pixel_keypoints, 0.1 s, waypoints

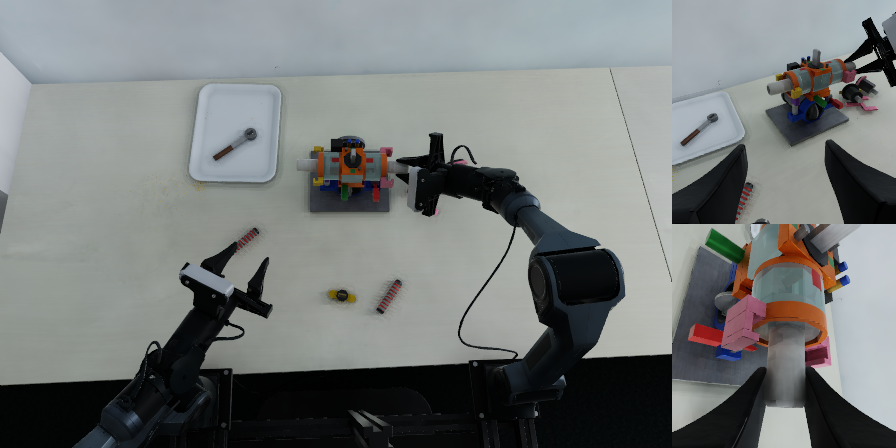R 137 -115 953, -70 -30 64, 1 -91 -41, 24. L -151 57 810, 42 -74 52, 90 42 -14, 61. Camera 993, 1 -34 -94

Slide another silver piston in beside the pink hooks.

R616436500566423494566409505 L374636499435565500392534501
